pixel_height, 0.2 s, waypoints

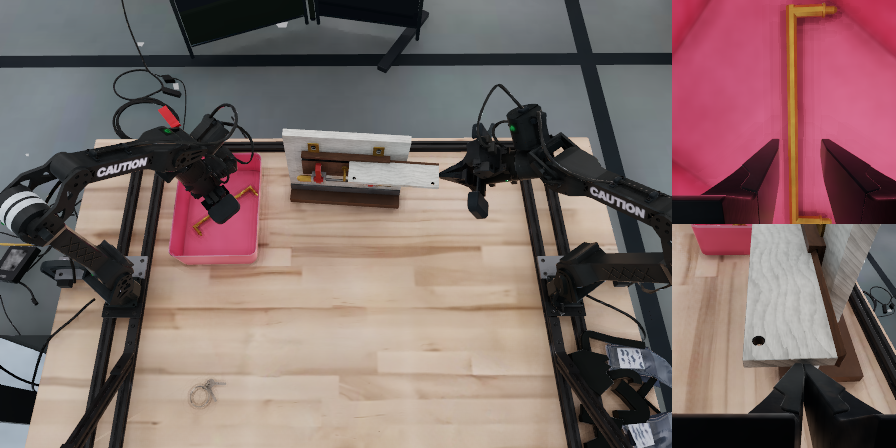R 214 876 505, -82 54 17, 15 -8 99, 0. L -269 983 511, 14 99 10, 64 -1 -77, 21. Camera 1041, -1 91 41, 100 1 0

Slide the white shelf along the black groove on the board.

R443175166500500500500 L217198058500500500499
